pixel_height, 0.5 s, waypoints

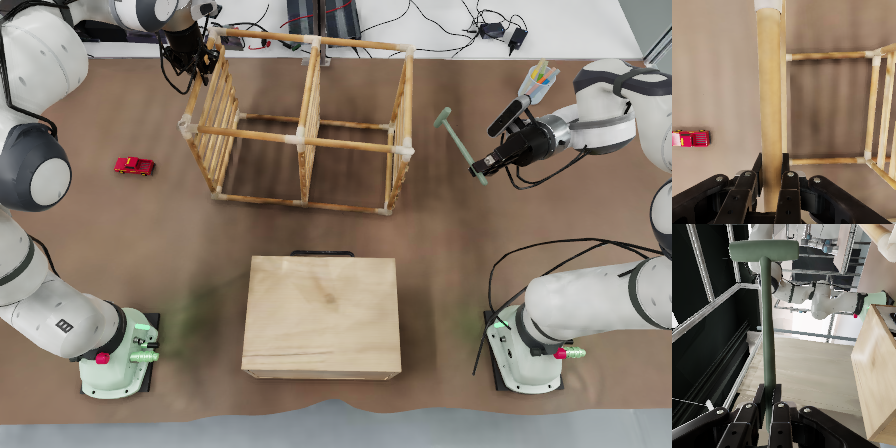R 298 720 458, -86 -15 -49, -19 98 3, 12. L -324 824 780, 2 100 -2, 99 -2 -10, 19. Camera 1160, 2 91 42, 100 -2 0

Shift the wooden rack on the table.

R478169439500500500488 L195082331503498503531
